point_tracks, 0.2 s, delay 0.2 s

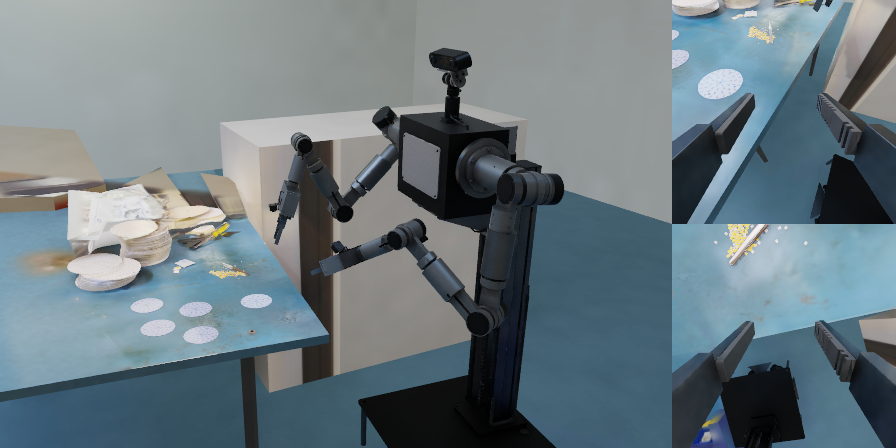R -189 44 2065, -30 93 22, -14 -27 95, 51. L -39 125 1804, -61 29 74, 70 -24 67, 52. Base. Camera 837, 0 -94 -34
0: (287.5, 202.5, 2.038)
1: (277.4, 241.0, 2.031)
2: (276.2, 234.5, 2.098)
10: (348.9, 258.4, 1.715)
11: (331.3, 265.3, 1.828)
12: (312.8, 272.7, 1.780)
base: (0.000, 0.000, 0.000)

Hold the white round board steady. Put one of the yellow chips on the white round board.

0: (287.5, 202.5, 2.038)
1: (277.4, 240.9, 2.031)
2: (276.2, 234.5, 2.098)
10: (349.0, 258.4, 1.715)
11: (331.2, 265.4, 1.827)
12: (313.0, 272.7, 1.780)
base: (0.019, 0.005, 0.000)
